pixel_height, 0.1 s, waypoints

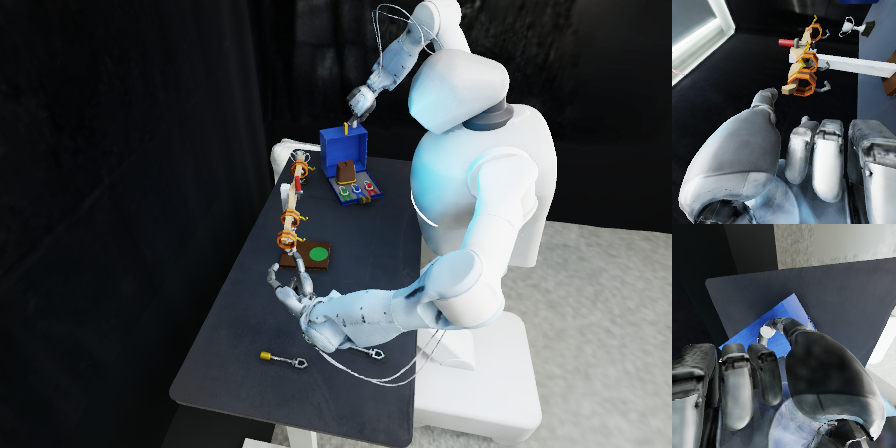R 78 763 1453, -23 88 41, 90 4 43, 16, tips -50 -81 195, -47 -103 195, -27 -76 98, -7 -80 92, 11 -87 83. L -120 759 684, -5 -22 98, -70 71 12, 64, tips -56 60 200, -56 135 200, -22 76 100, -3 78 94, 16 85 83. Camera 973, 0 67 74, 100 0 0

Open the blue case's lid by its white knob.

R354123205501499500484t500500500i500500500 L289263214499499499502t500500500i500499500
